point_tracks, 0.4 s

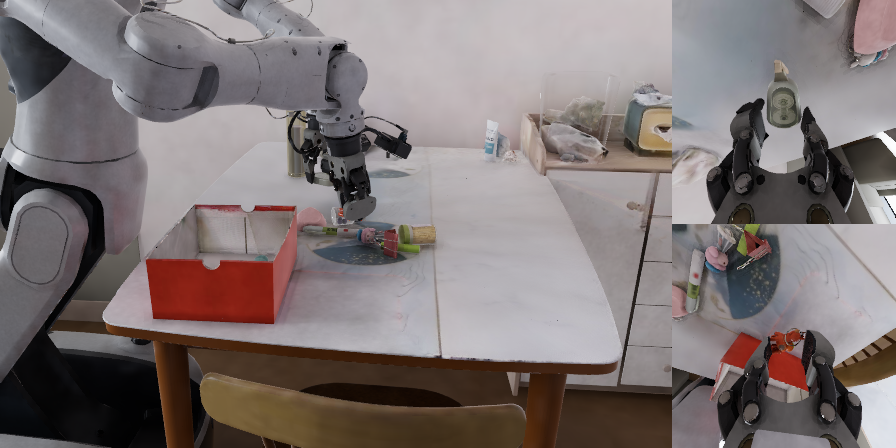R 31 -22 1152, 14 89 43, 46 33 -83, 43. L -37 -111 1518, 0 93 36, -74 24 -63, 47. Camera 512, 0 -93 -36
0: (344.6, 146.8, 1.101)
1: (345.0, 205.8, 1.178)
2: (362.2, 217.0, 1.126)
10: (319.7, 124.9, 1.475)
11: (308.9, 179.0, 1.497)
12: (330.6, 173.5, 1.539)

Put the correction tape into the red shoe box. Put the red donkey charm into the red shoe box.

0: (316.5, 137.7, 1.071)
1: (319.3, 202.8, 1.131)
2: (326.4, 206.1, 1.116)
10: (318.8, 123.1, 1.472)
11: (315.5, 175.4, 1.508)
12: (322.6, 173.6, 1.522)
